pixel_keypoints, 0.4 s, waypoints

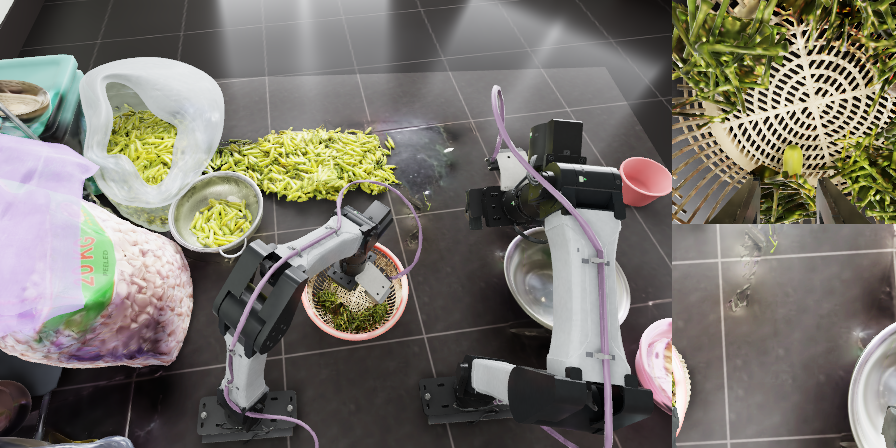R 291 -25 688, -2 7 100, 100 -8 2, 90. L 37 134 889, 1 52 85, -61 68 -41, 25. Camera 892, -2 -52 -86

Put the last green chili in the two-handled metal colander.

R692468500 L514563542506604537519582539
